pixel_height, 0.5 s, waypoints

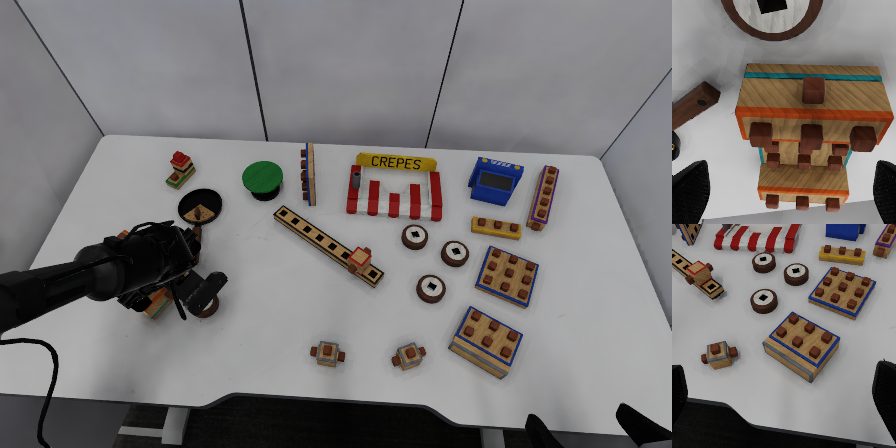R 260 469 64, -15 53 83, 99 10 12, 99. L -297 605 312, -41 85 32, -54 5 -84, 88. Camera 695, 0 83 56, 100 0 0

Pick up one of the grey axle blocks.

R583423227 L191242101530504470460
